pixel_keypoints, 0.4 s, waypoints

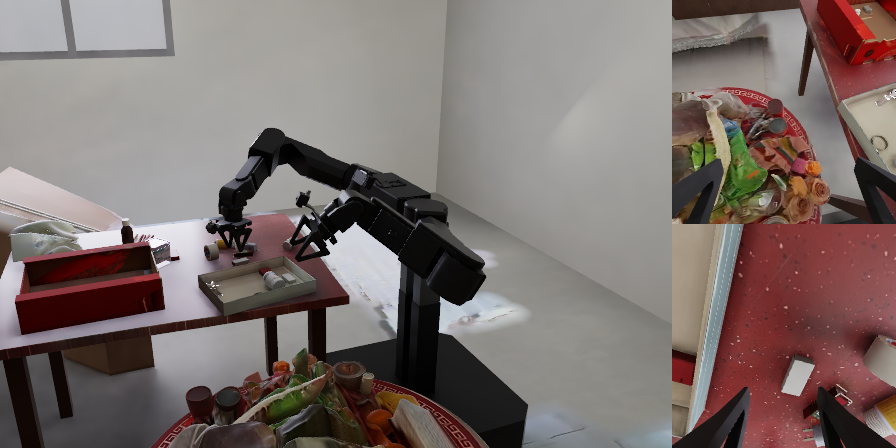R -322 71 1889, -1 94 34, -79 -21 57, 51. L -93 60 1429, -78 63 7, -19 -33 92, 99. Base. Camera 803, 0 -94 -34

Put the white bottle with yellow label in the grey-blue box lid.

R392468542398525535390513548 L500490500459524500465551500
